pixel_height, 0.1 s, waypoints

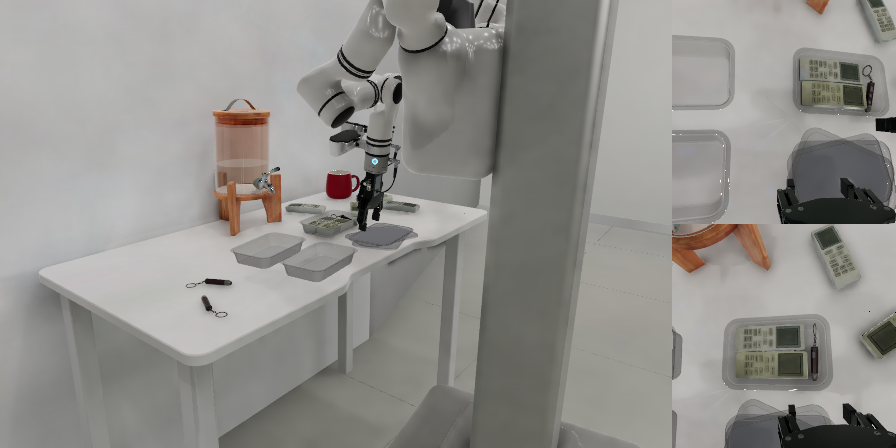R 88 354 1393, -19 98 -7, 55 16 82, 61. L 84 358 1243, -6 98 20, 53 -14 83, 62. Camera 425, 0 28 96, 100 0 0

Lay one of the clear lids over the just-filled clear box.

R390209066502498498501 L369220068499500499501
